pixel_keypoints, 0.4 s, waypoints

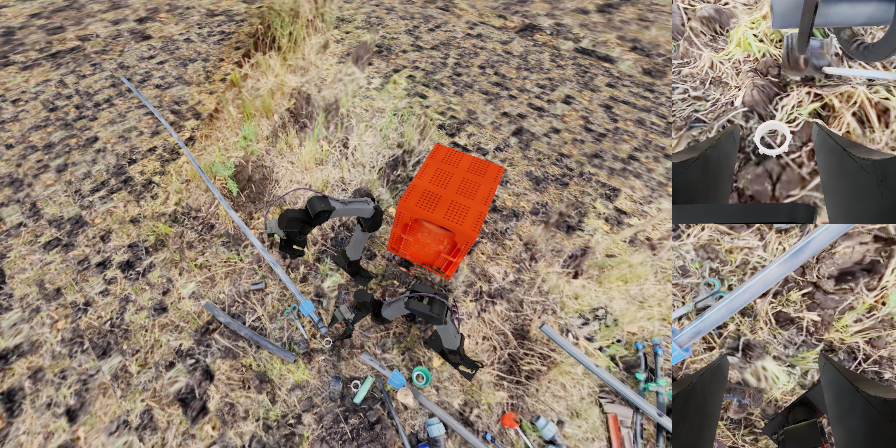R -167 96 1195, -58 52 63, -9 -81 58, 68. L -17 440 1250, -83 53 -18, -54 -69 49, 54. Camera 1324, 0 -59 -81

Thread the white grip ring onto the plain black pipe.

R473514500456555497456521503 L520643507492659507500679511
